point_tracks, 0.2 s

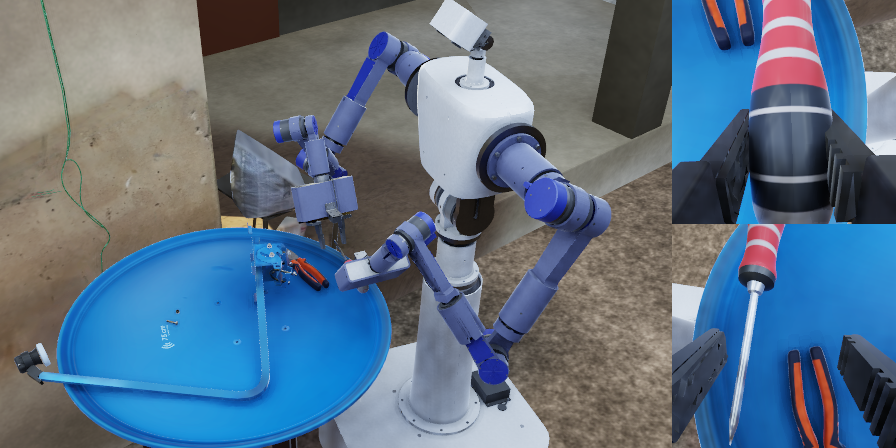R -8 42 1903, 18 98 13, -89 22 -40, 49. L 55 137 1844, -24 32 91, 92 -21 32, 24. Camera 1288, 0 -83 -56
0: (323.9, 192.9, 1.888)
1: (345.4, 238.0, 1.917)
2: (320.0, 244.4, 1.890)
10: (373.9, 268.5, 1.734)
11: (367.7, 280.0, 1.851)
12: (350.7, 284.4, 1.837)

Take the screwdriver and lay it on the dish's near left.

0: (307.1, 192.8, 1.934)
1: (328.3, 236.5, 1.967)
2: (304.2, 243.2, 1.934)
10: (370.8, 283.7, 1.703)
11: (358.7, 295.1, 1.815)
12: (350.9, 297.3, 1.809)
